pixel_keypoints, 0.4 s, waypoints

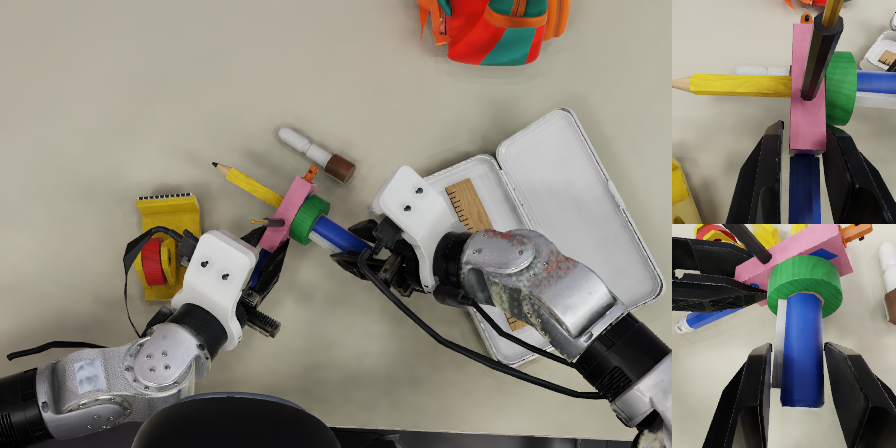R 14 22 866, -78 -14 61, 50 -72 48, 26. L -58 17 873, 50 -64 58, 85 49 -19, 17. Camera 913, 0 -28 -96

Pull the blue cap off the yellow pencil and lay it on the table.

R628569500509549509520525495 L361666500447535501429519498
